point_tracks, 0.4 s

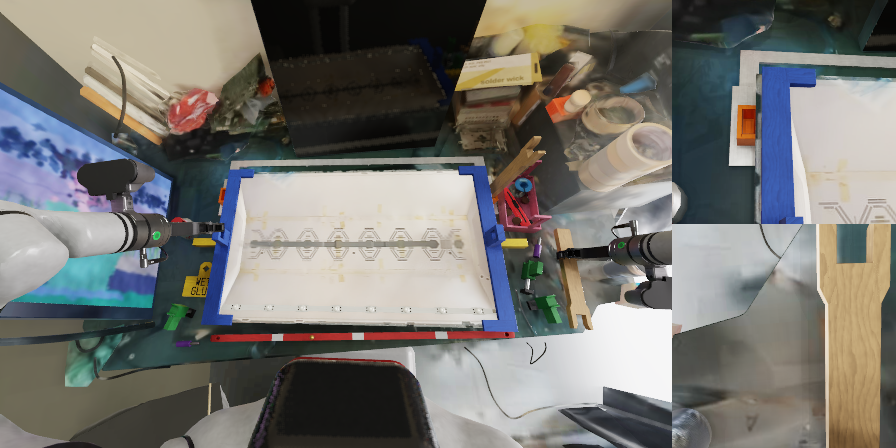R 583 80 691, 8 18 98, -99 -6 9, 32. L -275 7 600, 16 -2 99, 99 0 -16, 43. Camera 750, -6 -35 -94
0: (613.5, 252.4, 0.573)
1: (581.3, 256.9, 0.689)
2: (559.0, 255.5, 0.693)
10: (166.1, 229.3, 0.482)
11: (222.1, 227.3, 0.595)
12: (195.5, 227.3, 0.605)

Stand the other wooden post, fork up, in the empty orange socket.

0: (650.8, 227.0, 0.489)
1: (596.9, 240.7, 0.604)
2: (587.3, 238.6, 0.606)
10: (194.4, 235.6, 0.506)
11: (258.4, 226.6, 0.584)
12: (241.6, 228.0, 0.620)
